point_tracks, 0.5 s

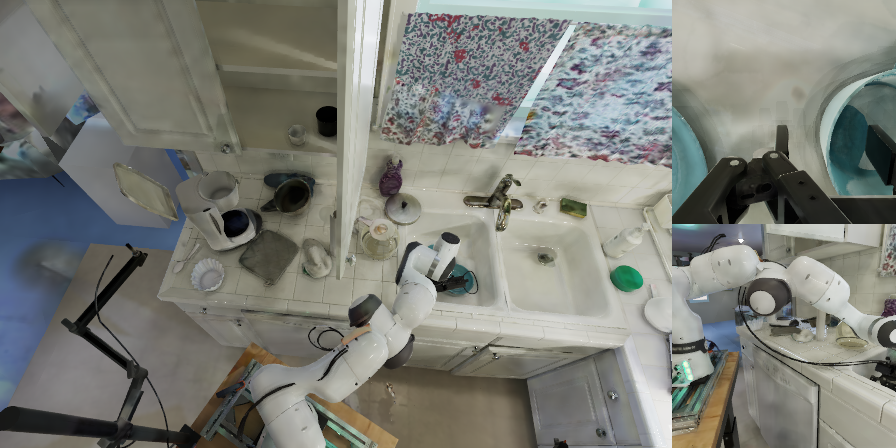R 390 284 1556, -6 68 73, -96 15 -22, 56. Camera 1517, 0 -52 -85
0: (434.5, 274.1, 1.469)
1: (435.2, 288.7, 1.565)
2: (419.1, 292.0, 1.548)

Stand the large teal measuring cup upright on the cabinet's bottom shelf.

0: (434.7, 273.7, 1.469)
1: (435.5, 288.3, 1.565)
2: (419.3, 291.7, 1.548)
